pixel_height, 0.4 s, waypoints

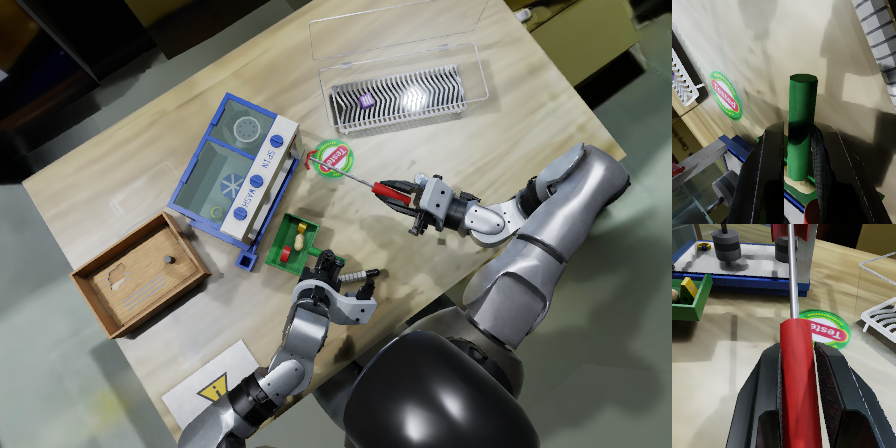R 77 757 175, -90 24 38, 37 -5 93, 17. L -11 780 67, 16 75 64, -33 66 -68, 13. Camera 835, 0 99 16, 100 0 0

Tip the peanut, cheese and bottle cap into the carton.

R384192078500500500483 L312287073488488493487
